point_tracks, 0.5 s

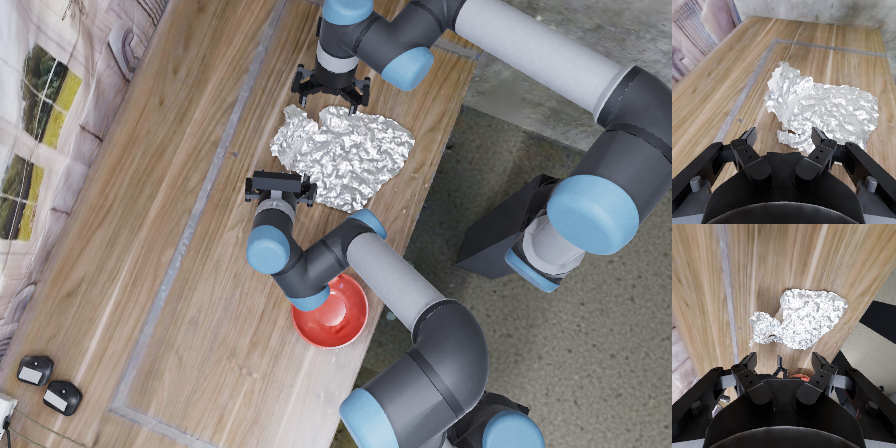R -16 -229 1320, -13 41 90, 98 18 5, 85. L -110 -100 1434, 4 -53 85, 100 8 1, 85. Camera 1511, 0 -15 -99
0: (335.4, 68.1, 1.212)
1: (301.1, 101.3, 1.317)
2: (354.1, 111.4, 1.323)
10: (277.6, 205.1, 1.332)
11: (308.6, 178.5, 1.435)
12: (259.1, 174.4, 1.434)

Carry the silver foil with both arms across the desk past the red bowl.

0: (292.4, 68.6, 1.279)
1: (261.4, 99.4, 1.383)
2: (307.8, 120.8, 1.377)
10: (277.5, 205.0, 1.332)
11: (308.6, 178.5, 1.435)
12: (259.0, 174.3, 1.434)
